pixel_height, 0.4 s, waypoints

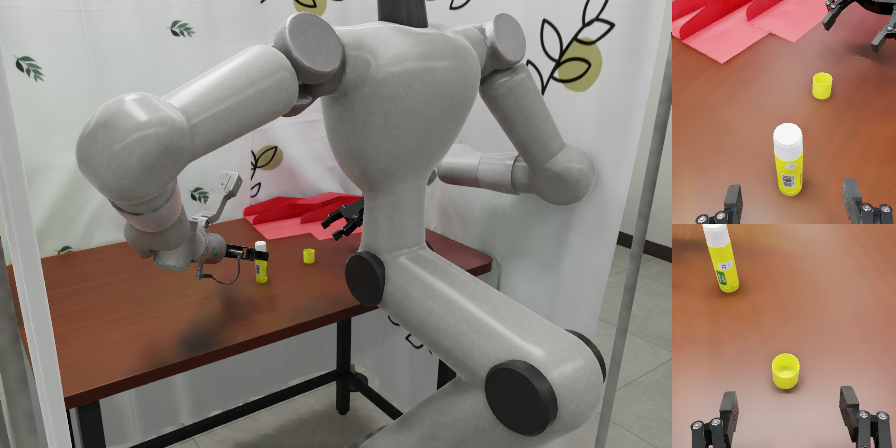R -3 501 1350, -81 50 -30, -36 -2 93, 70. L -178 488 1166, 33 42 85, 93 1 -36, 70. Camera 577, 0 34 94, 100 -1 0

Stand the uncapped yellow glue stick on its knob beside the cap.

R334229076501500501501 L247253090500500500501
